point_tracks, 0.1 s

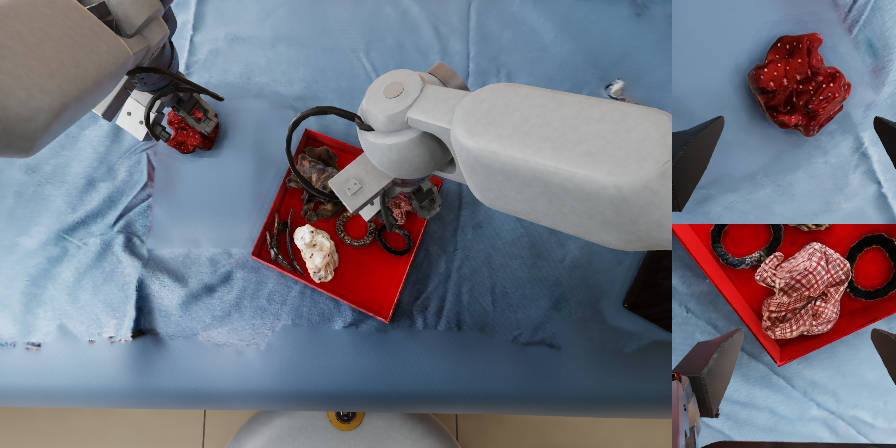R 99 -54 784, 11 12 99, -61 -78 16, 81. L -237 -170 832, -5 14 99, -82 -57 4, 96. Camera 856, -2 -19 -98
0: (404.5, 169.3, 0.666)
1: (424.8, 213.8, 0.776)
2: (381.6, 161.4, 0.793)
10: (163.6, 84.7, 0.713)
11: (154.3, 94.5, 0.834)
12: (214.8, 136.0, 0.829)

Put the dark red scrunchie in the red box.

0: (404.3, 168.4, 0.663)
1: (424.5, 213.5, 0.773)
2: (381.0, 160.5, 0.790)
10: (162.7, 84.3, 0.714)
11: (153.3, 93.7, 0.835)
12: (214.0, 136.1, 0.830)
